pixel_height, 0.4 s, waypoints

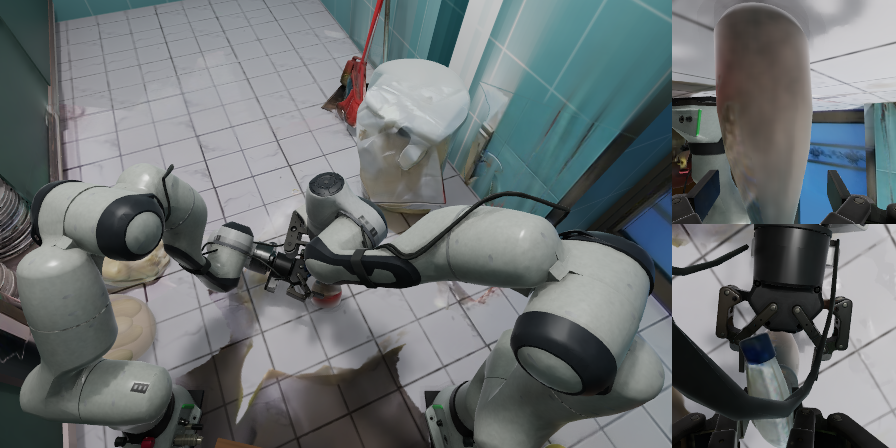R -5 901 452, 0 100 0, 15 0 99, 36. L 3 992 453, 95 20 -25, 26 0 97, 88. Camera 1108, 2 83 55, 100 -2 0

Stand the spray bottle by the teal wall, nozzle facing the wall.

R326268211500514500464 L314279116500500500499
